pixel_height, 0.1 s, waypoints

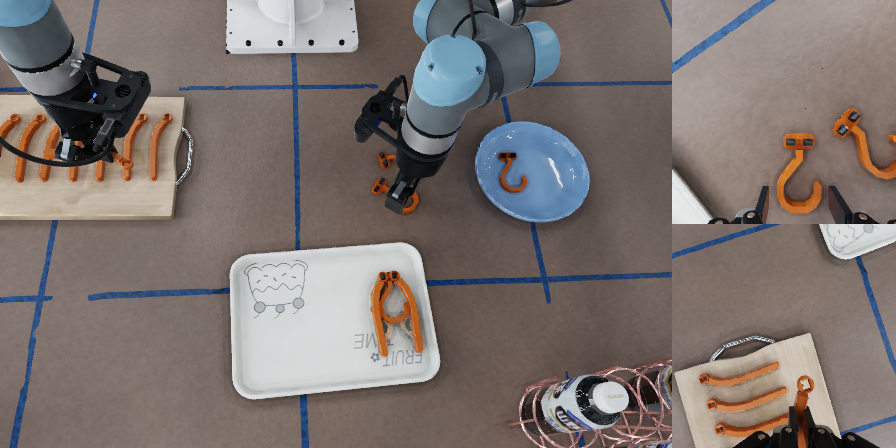R -299 687 424, 1 100 0, -28 0 -96, 10. L 161 786 421, 0 100 0, 53 0 85, 60. Camera 814, 5 91 42, 100 -6 0

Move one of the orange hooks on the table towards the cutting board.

R107151127500501500490 L405194024500501500499
